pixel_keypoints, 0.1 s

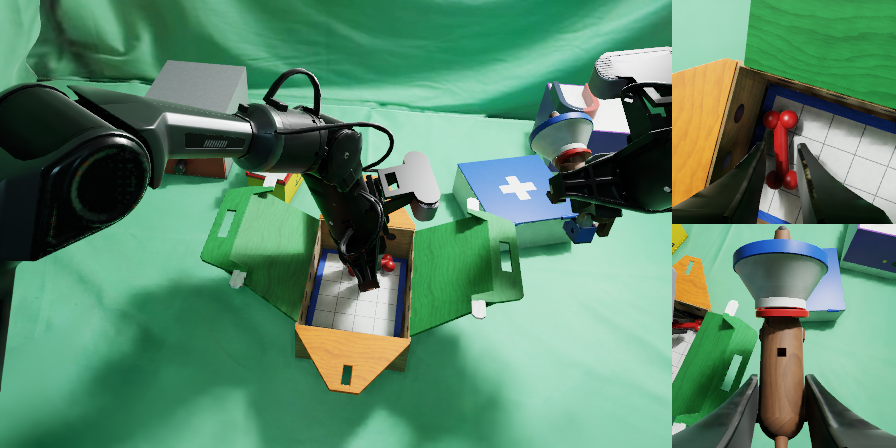R 251 -26 563, -13 18 97, 98 -10 15, 30. L 42 39 736, 26 54 80, 16 79 -59, 21. Camera 575, 4 -72 -69

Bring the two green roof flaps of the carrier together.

R849404500751460504771457496 L506408421538526429530479434
